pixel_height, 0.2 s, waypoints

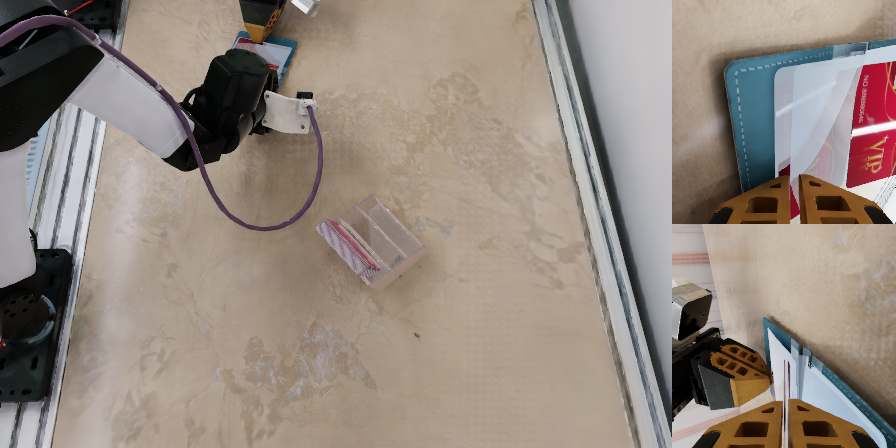R -100 711 598, 24 47 85, -15 88 -45, 0. L -124 735 713, -18 74 -65, -20 -68 -71, 0. Camera 753, 1 90 44, 100 -1 0

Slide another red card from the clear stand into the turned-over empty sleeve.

R266082037498499502500 L258035018
